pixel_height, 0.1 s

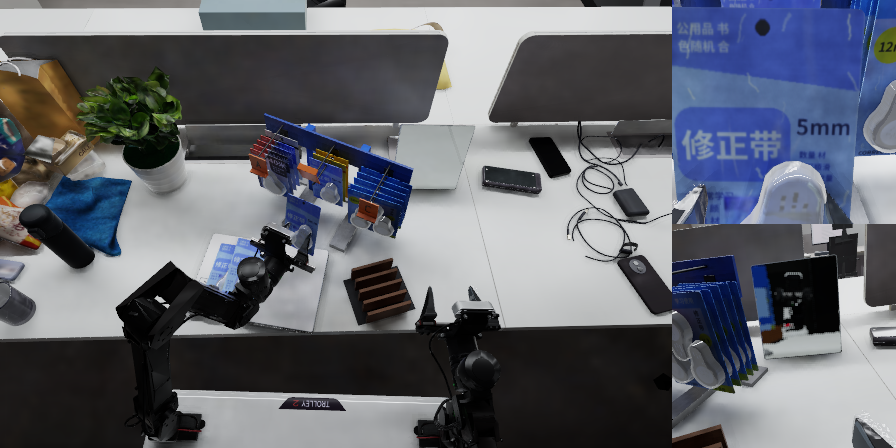R 249 798 343, -5 -1 100, 99 12 5, 88. L -83 858 524, 45 5 89, 89 0 -45, 57. Camera 987, 1 84 54, 100 -1 0

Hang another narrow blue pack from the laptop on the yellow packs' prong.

R451292189500500500501 L301224147512502493458
